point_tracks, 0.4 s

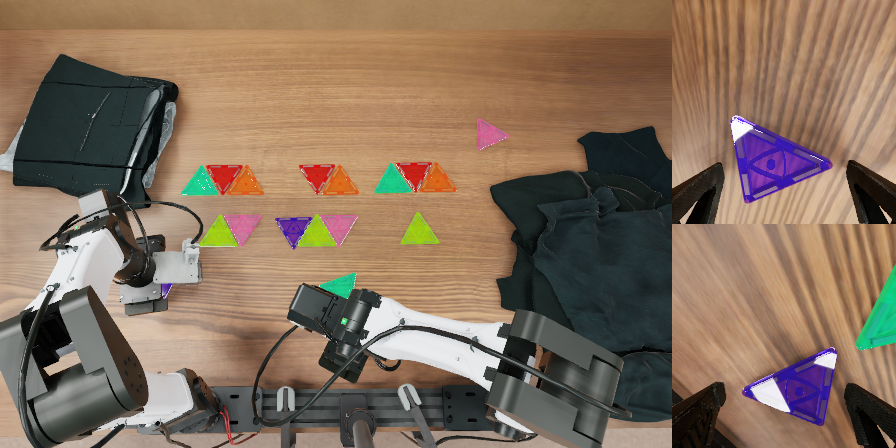R 30 201 859, -2 32 95, 46 -84 29, 85. L -321 105 896, 0 33 94, 15 93 -33, 85. Camera 899, 0 -32 -95
0: (357.0, 332.8, 0.745)
1: (339.3, 368.3, 0.844)
2: (366.4, 313.3, 0.874)
10: (132.3, 265.7, 0.783)
11: (159.1, 311.1, 0.879)
12: (157.0, 254.7, 0.913)

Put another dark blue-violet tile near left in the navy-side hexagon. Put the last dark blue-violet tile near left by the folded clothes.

0: (359.2, 334.2, 0.752)
1: (343.1, 370.7, 0.849)
2: (370.1, 315.6, 0.880)
10: (132.7, 265.9, 0.784)
11: (159.6, 311.8, 0.880)
12: (157.5, 255.3, 0.915)
